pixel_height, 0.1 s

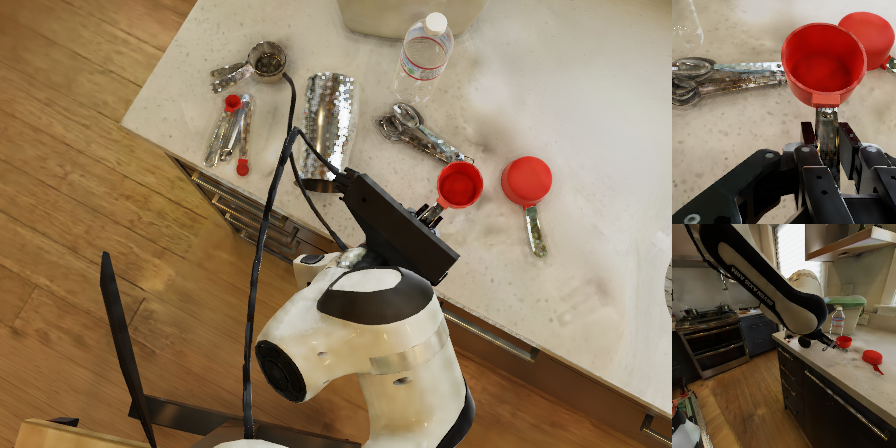R 130 801 165, 52 64 56, 74 0 -68, 17. Camera 884, 1 98 19, 100 -1 0

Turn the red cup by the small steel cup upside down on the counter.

R428218084501500500483
